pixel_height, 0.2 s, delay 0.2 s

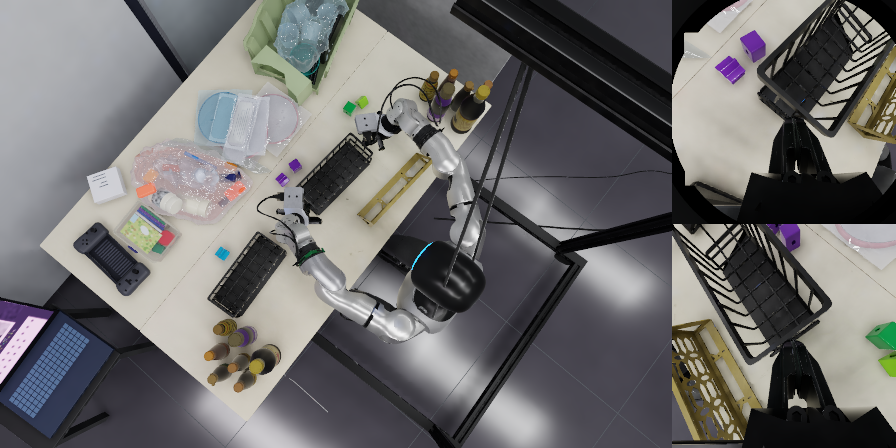R 76 1325 445, -56 79 -24, -20 15 97, 0. L -88 1329 263, 23 80 55, 97 -23 -6, 0. Camera 1410, 0 99 16, 100 0 0

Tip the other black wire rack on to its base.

R359150090496489504500 L316200089505509494500
